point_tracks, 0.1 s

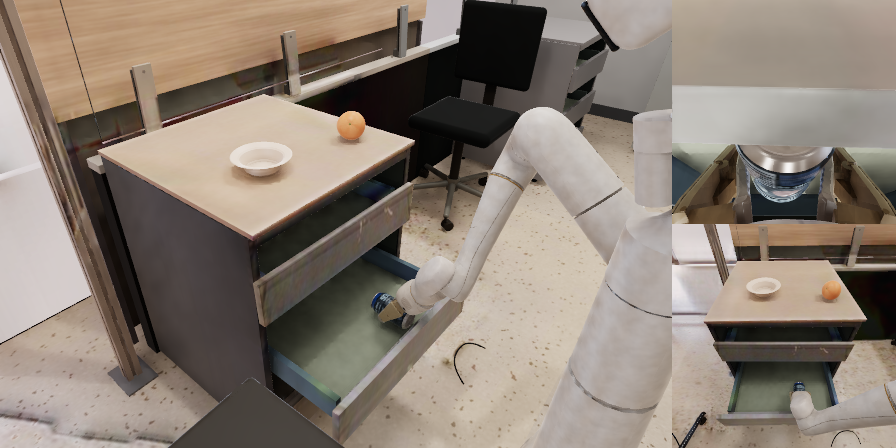R 162 251 1349, -44 47 76, -64 43 -64, 67. Camera 1313, 0 -83 -56
0: (415.5, 296.0, 1.258)
1: (400.1, 302.6, 1.377)
2: (383.1, 318.9, 1.322)

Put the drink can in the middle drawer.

0: (415.8, 296.7, 1.259)
1: (396.5, 306.9, 1.365)
2: (387.6, 315.6, 1.336)
